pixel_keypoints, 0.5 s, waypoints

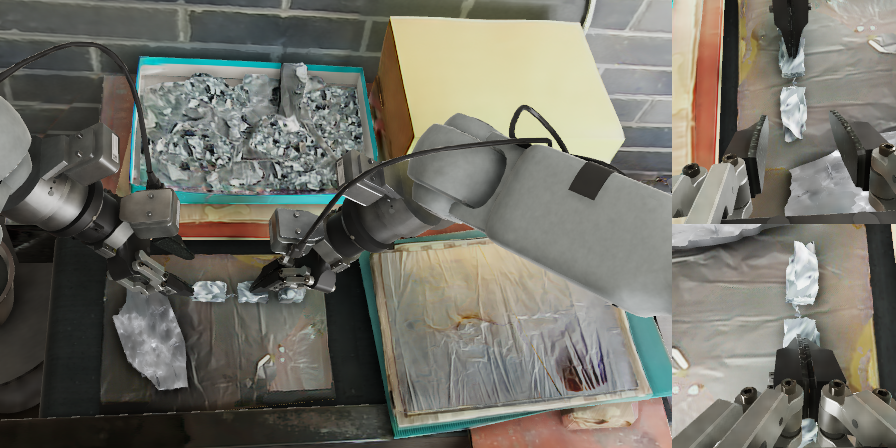R -92 74 941, -69 42 58, -10 -86 50, 4. L -166 55 896, 44 41 80, 11 86 -50, 40. Camera 866, 15 -51 -84

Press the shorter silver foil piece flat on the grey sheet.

R492540508423612509422590507 L281507500352612499351536501
